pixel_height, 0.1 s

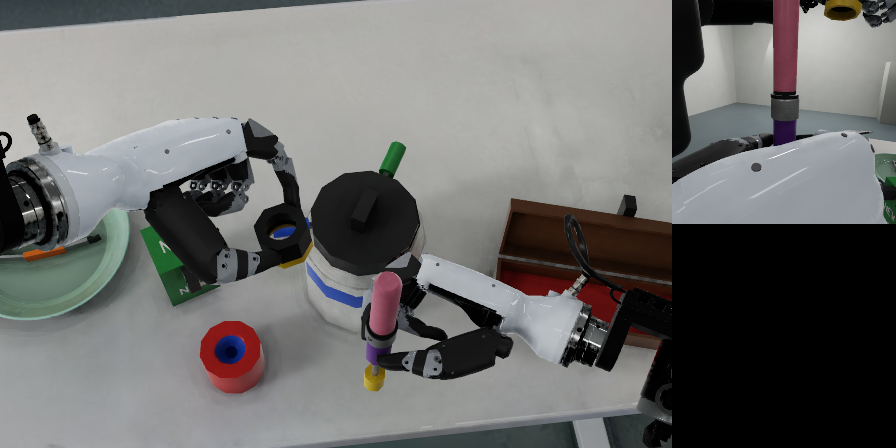R 30 657 234, -89 -8 -45, -45 -2 89, 16, tips -26 120 184, -32 163 205, -38 125 157, -59 130 148, -79 136 140. L -37 515 267, 74 61 -27, 32 2 95, 34, tips 10 112 196, 11 180 203, 23 127 151, 45 133 145, 66 138 140. Camera 888, 0 88 47, 100 0 0

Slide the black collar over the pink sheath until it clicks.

R373348230500500500484t500499500i500500500 L350240389502509505476t500500500i500500500
